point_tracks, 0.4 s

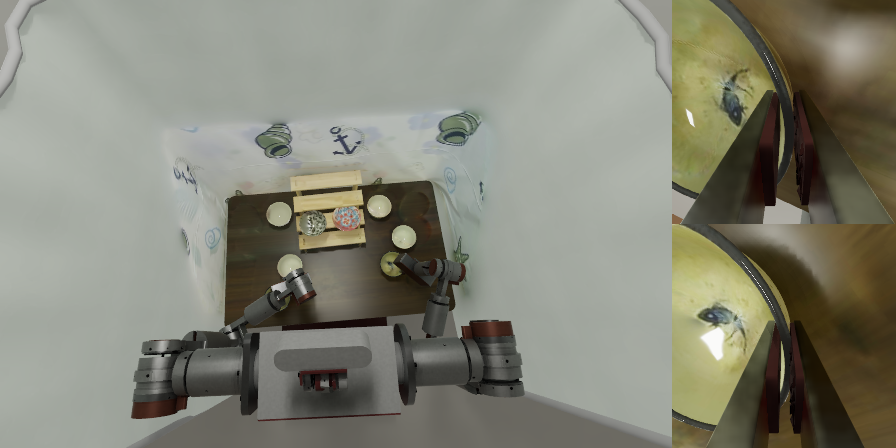R 287 202 1381, -17 18 97, 78 63 2, 3. L -198 291 1356, -20 40 89, 90 -29 33, 6. Camera 1425, -1 -32 -95
0: (414.3, 269.9, 1.265)
1: (400.9, 269.4, 1.381)
2: (405.1, 272.8, 1.381)
10: (291.2, 286.5, 1.249)
11: (291.9, 291.9, 1.360)
12: (286.1, 294.1, 1.352)

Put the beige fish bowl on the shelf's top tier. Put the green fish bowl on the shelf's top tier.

0: (414.0, 264.4, 1.220)
1: (400.8, 264.5, 1.337)
2: (404.4, 267.7, 1.337)
10: (292.6, 279.1, 1.188)
11: (292.3, 284.7, 1.299)
12: (287.3, 285.4, 1.294)
